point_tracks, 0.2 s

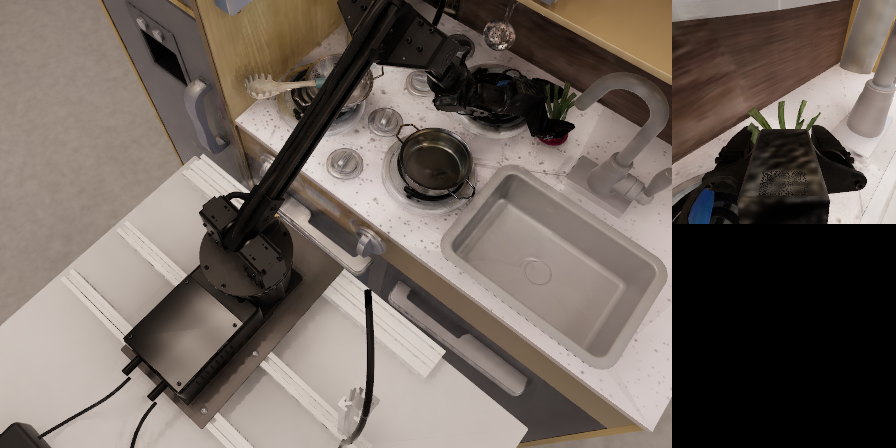R 317 -160 773, 95 10 31, 4 91 -42, 52. Camera 660, 0 -42 -91
0: (486.1, 97.4, 0.736)
1: (553.0, 91.5, 0.788)
2: (563.9, 133.1, 0.758)

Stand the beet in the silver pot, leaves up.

0: (488.1, 100.0, 0.739)
1: (556.8, 105.4, 0.784)
2: (561.9, 124.0, 0.770)
